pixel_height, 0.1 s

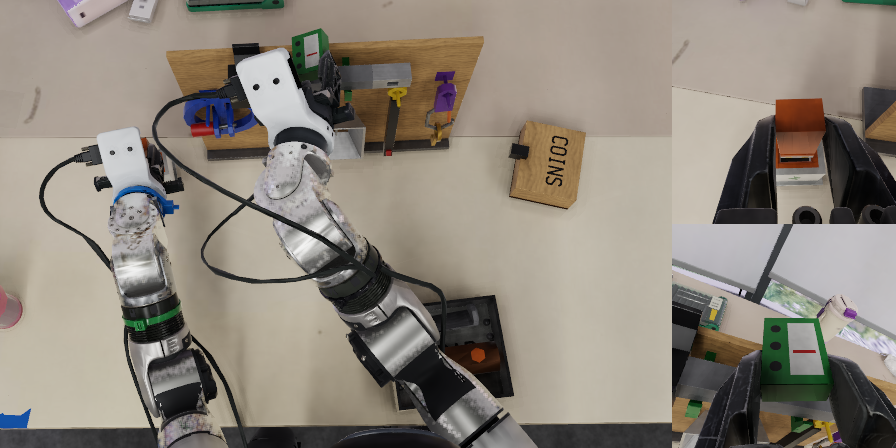R -26 646 369, 6 29 96, 91 -41 7, 34. L -253 852 357, -20 54 81, 97 2 23, 24. Camera 959, 0 96 29, 100 0 0

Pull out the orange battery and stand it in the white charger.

R310065308501500500466 L142155100500500500476
